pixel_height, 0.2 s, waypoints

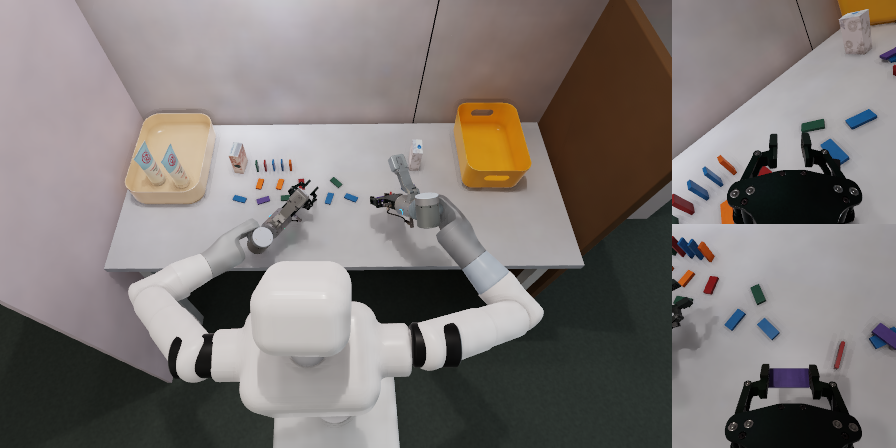R 129 1073 713, -38 68 63, 92 18 35, 43. L -91 1093 769, 55 12 83, 73 41 -55, 26. Camera 1184, -1 87 50, 100 1 0

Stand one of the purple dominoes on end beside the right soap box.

R373198121496482503457 L315191099511515506501
